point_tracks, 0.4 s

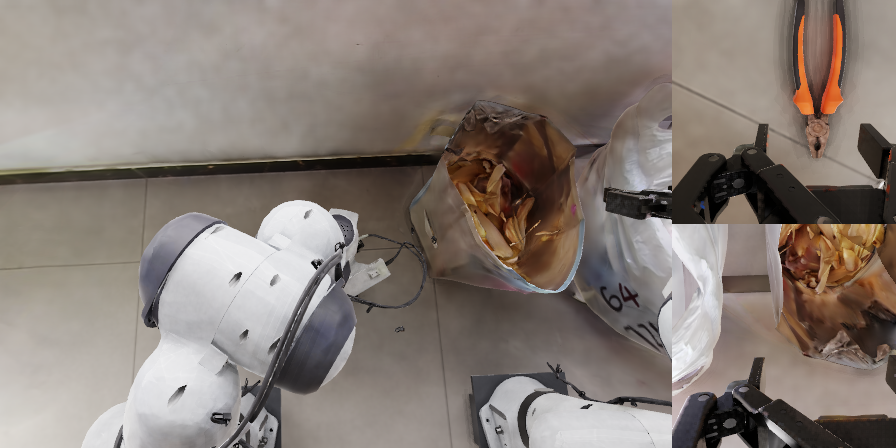R 436 -44 613, -1 -23 97, -100 3 0, 87. L 1 99 1082, 0 25 97, -85 51 -13, 68. Camera 1163, 0 -26 -97
0: (708.3, 210.0, 0.497)
1: (674.0, 192.4, 0.613)
2: (599.9, 194.8, 0.613)
10: (336.3, 254.0, 0.966)
11: (321.7, 271.7, 1.076)
12: (350.9, 253.8, 1.088)

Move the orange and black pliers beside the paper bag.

10: (333.8, 259.5, 0.960)
11: (319.7, 277.3, 1.070)
12: (348.4, 258.1, 1.083)
